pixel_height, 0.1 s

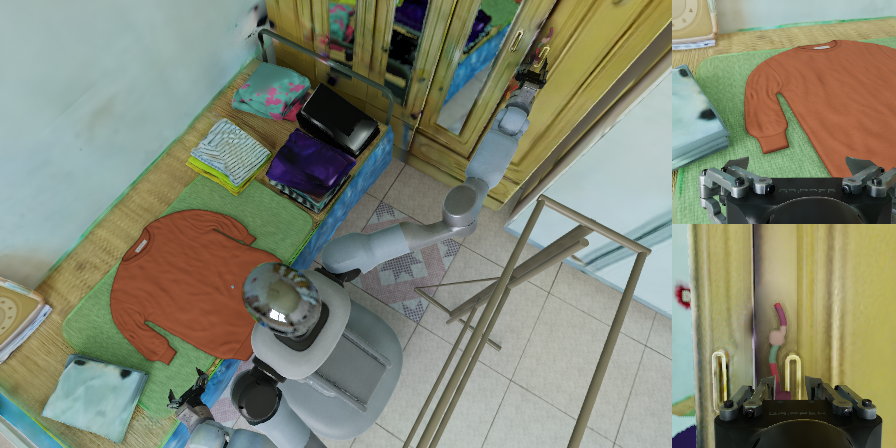R 669 984 1000, 48 0 88, 88 0 -48, 32. L -522 1449 35, -53 61 58, 73 0 68, 103. Camera 1613, 0 92 39, 100 0 0

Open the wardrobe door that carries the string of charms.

R543055634500501500499
